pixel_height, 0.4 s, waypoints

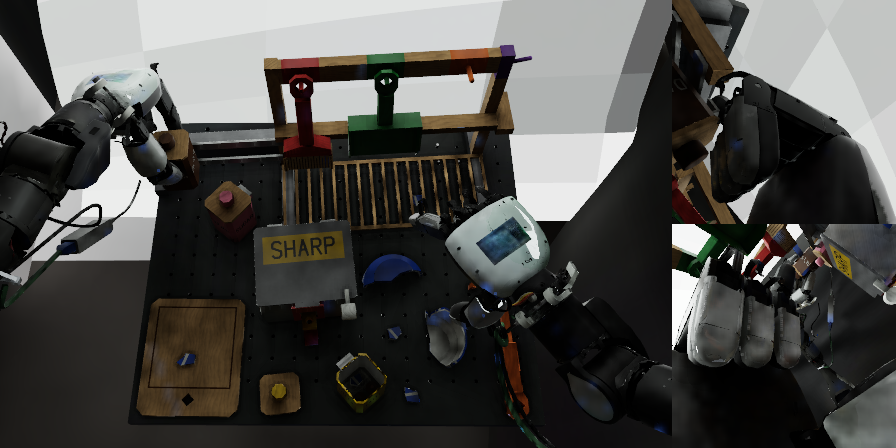R 113 740 299, -78 62 -3, 41 48 -77, 96, tips 43 142 76, 51 18 84, 28 80 14, 41 79 -2, 54 79 -14. L -233 742 462, 73 69 -1, -9 10 99, 56, tips 38 -115 76, 38 -33 79, 23 -73 15, 37 -72 0, 53 -72 -12. Camera 851, -2 90 43, 100 2 0

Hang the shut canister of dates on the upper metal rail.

L174154097506502501456t500500500i500500500
